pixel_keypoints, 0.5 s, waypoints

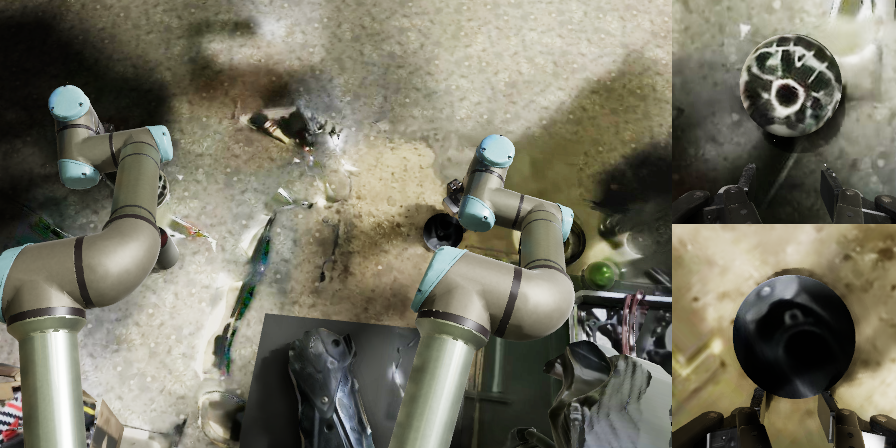R 302 -11 1849, -9 44 89, -58 -75 31, 45. L -542 -137 1808, -4 33 94, -27 90 -33, 56. Camera 1724, 0 -37 -93

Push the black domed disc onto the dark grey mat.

R622461498620509499602485496 L259381500265437499279391501
